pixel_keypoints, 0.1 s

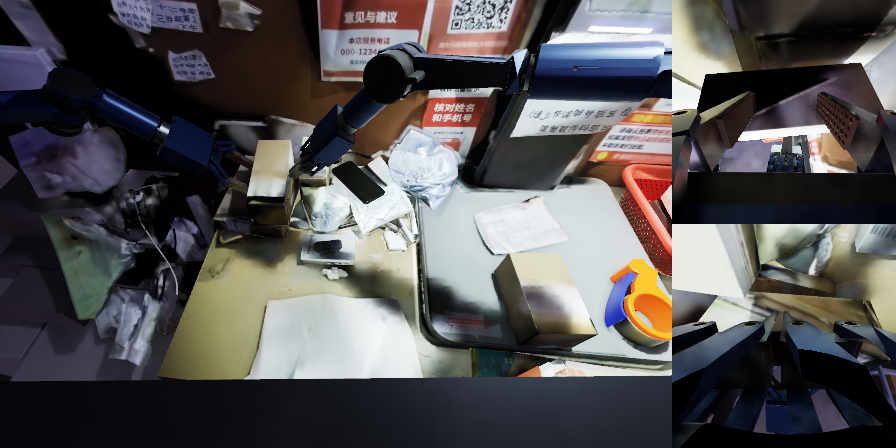R -90 -115 711, -60 38 70, 0 88 -47, 0. L -194 -104 714, 71 36 60, -1 -85 52, 61. Base. Head 0 53. Camera 648, 0 -60 -80

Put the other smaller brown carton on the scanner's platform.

R491382492460421493459432493 L361395492415415491411454496 B500500500 E500500
